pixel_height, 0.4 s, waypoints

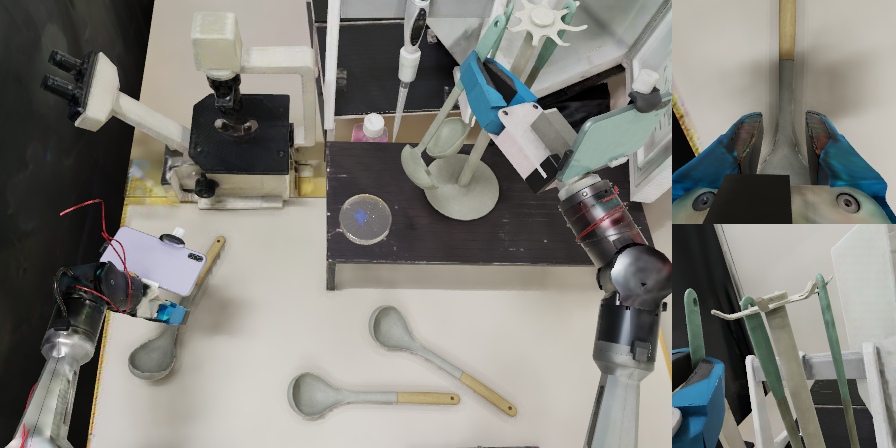R 189 516 467, -41 -8 91, 87 27 41, 7. L -273 977 286, 9 96 25, 94 0 -35, 39. Camera 1046, 3 90 43, 100 -3 0

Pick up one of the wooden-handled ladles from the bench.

R477066527497499512493 L174311046500500500501
